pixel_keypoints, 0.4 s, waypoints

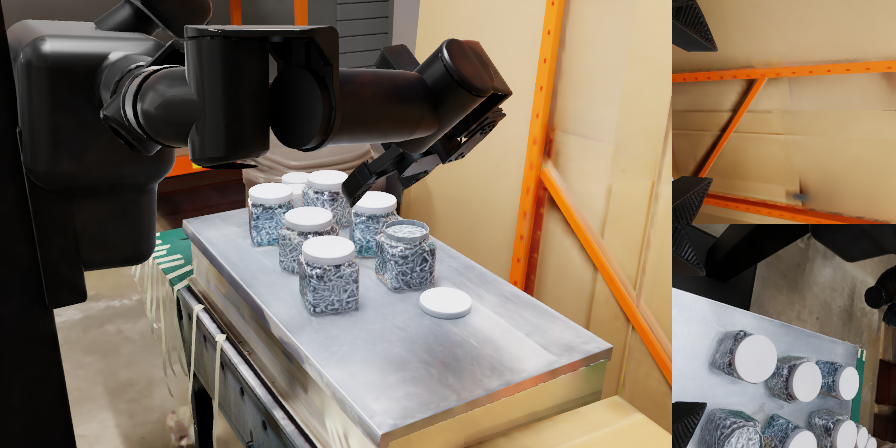R 50 -41 1088, -44 48 76, 76 -25 60, 103. L -80 -288 1677, 94 12 31, 24 40 -89, 103. Camera 813, 0 -92 -39

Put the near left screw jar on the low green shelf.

R590380463514461469577433468
